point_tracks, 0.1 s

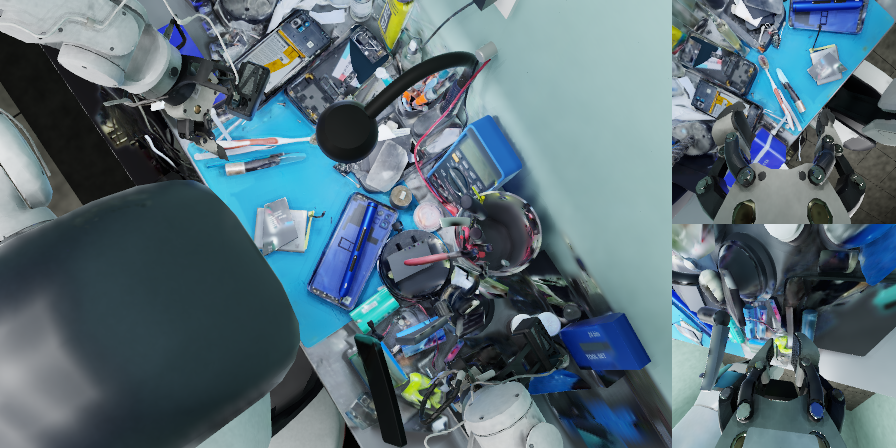R 176 215 1178, -9 -10 99, 54 83 14, 24. L -141 -143 1175, 54 32 78, -33 93 -15, 90. Camera 1269, 0 -16 -99
0: (483.2, 403.5, 1.060)
1: (452.6, 363.9, 1.175)
2: (468.9, 389.1, 1.181)
10: (176.5, 84.1, 1.082)
11: (221.6, 158.2, 1.167)
12: (249.1, 86.9, 1.183)

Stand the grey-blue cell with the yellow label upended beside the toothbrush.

0: (458.3, 405.6, 1.069)
1: (434.6, 360.7, 1.183)
2: (445.0, 378.3, 1.190)
10: (176.6, 84.1, 1.082)
11: (221.7, 158.2, 1.167)
12: (249.2, 86.8, 1.183)
